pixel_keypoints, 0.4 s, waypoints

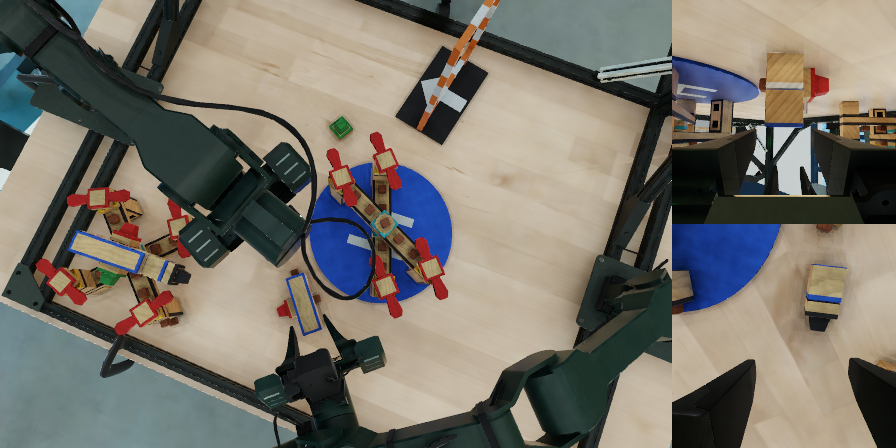R -112 -16 639, 6 14 99, -74 67 -5, 48. L -40 161 677, -28 -73 62, -94 34 -2, 49. Camera 766, -1 -15 -99

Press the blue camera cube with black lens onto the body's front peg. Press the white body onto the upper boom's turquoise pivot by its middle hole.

R426536646447505622410542620 L496769500454666500494644500
